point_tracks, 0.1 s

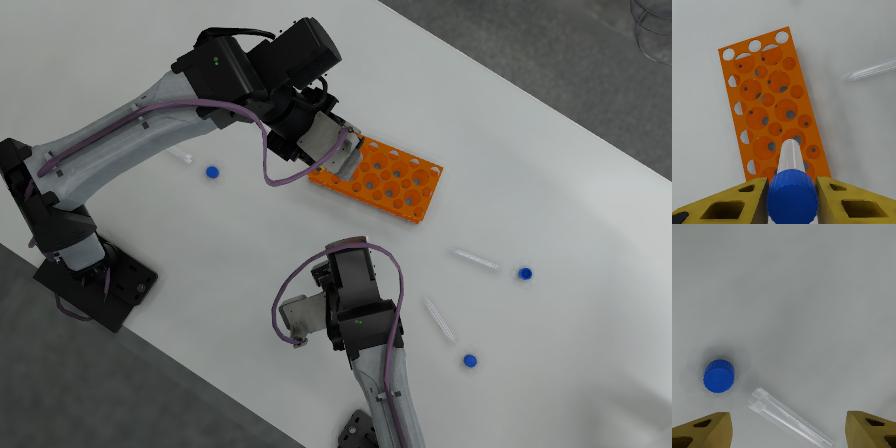R -4 107 883, -24 -7 97, -38 -91 -16, 51. L -5 -106 761, 51 31 80, -58 82 5, 20. Camera 971, 0 -9 -100
0: (353.6, 304.2, 0.767)
1: (341.7, 307.8, 0.889)
2: (325.2, 269.4, 0.877)
10: (282.7, 108.7, 0.665)
11: (324.1, 161.4, 0.762)
12: (340.4, 138.1, 0.761)

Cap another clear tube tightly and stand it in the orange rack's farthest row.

0: (352.6, 306.9, 0.773)
1: (358.6, 318.3, 0.891)
2: (334.8, 282.1, 0.893)
10: (298.2, 97.5, 0.668)
11: (338.2, 141.0, 0.771)
12: (345.0, 122.9, 0.772)
